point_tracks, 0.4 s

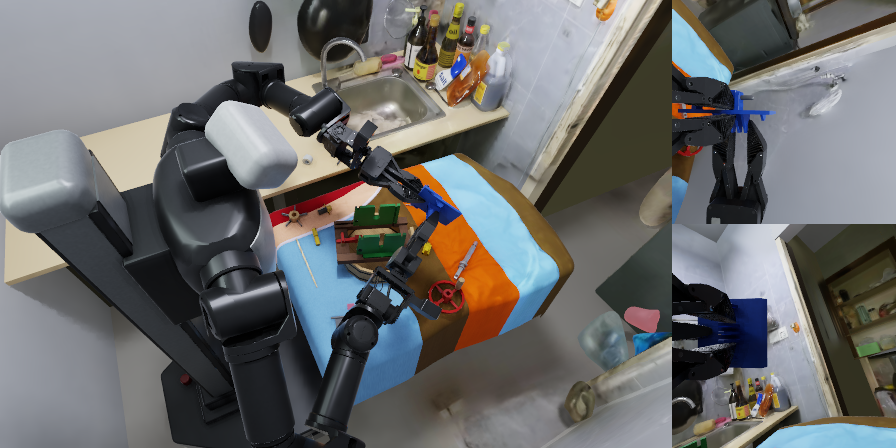R 234 -17 1002, 56 -78 28, -12 26 96, 26. L 208 -64 1009, 82 57 -7, -56 78 -29, 5. Camera 1146, 0 -57 -82
0: (407.3, 256.8, 0.968)
1: (436.4, 214.3, 0.980)
2: (429.8, 219.6, 1.023)
10: (381.0, 170.1, 1.017)
11: (419.3, 201.7, 1.005)
12: (424.5, 193.9, 1.012)

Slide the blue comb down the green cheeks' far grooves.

0: (407.3, 256.8, 0.968)
1: (437.5, 213.4, 0.973)
2: (428.8, 220.6, 1.031)
10: (381.0, 170.3, 1.019)
11: (419.7, 201.1, 1.009)
12: (423.8, 194.9, 1.014)
